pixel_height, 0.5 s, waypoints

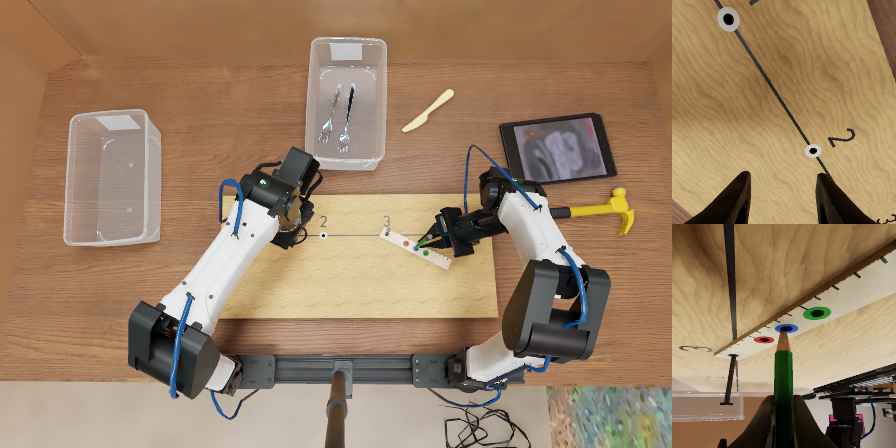R 179 838 130, -69 71 -17, 23 -1 -97, 10. L -106 790 156, 1 100 0, 52 0 86, 35. Camera 919, -2 98 20, 100 2 0

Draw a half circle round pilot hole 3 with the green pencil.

R429224077500528500490 L293227129500500500499
